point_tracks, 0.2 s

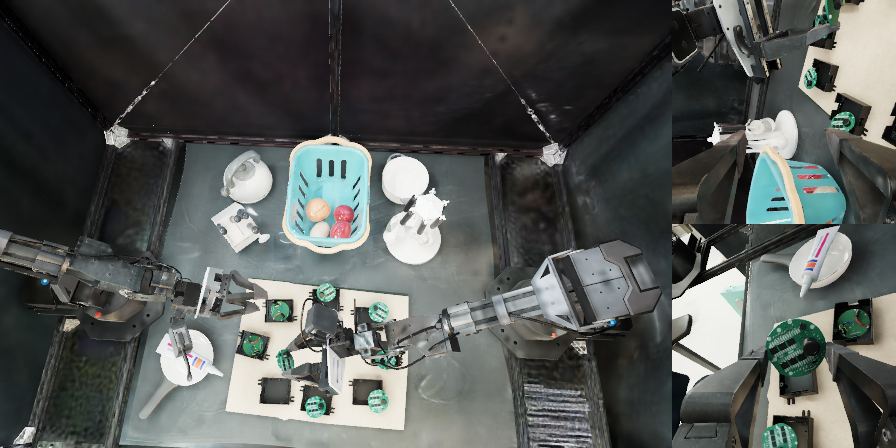R -88 258 761, -89 30 33, 3 -70 72, 41. L -145 144 756, 93 24 29, -37 51 77, 57. Camera 959, 1 -34 -94
0: (346.7, 348.4, 0.722)
1: (287.3, 376.7, 0.740)
2: (290.9, 346.3, 0.783)
10: (192.3, 288.8, 0.722)
11: (253.9, 308.4, 0.786)
12: (263.1, 293.4, 0.727)

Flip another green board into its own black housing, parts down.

0: (358.9, 337.9, 0.730)
1: (294.9, 357.8, 0.736)
2: (297.3, 333.5, 0.772)
10: (192.3, 288.7, 0.722)
11: (253.9, 308.2, 0.786)
12: (263.0, 293.3, 0.727)
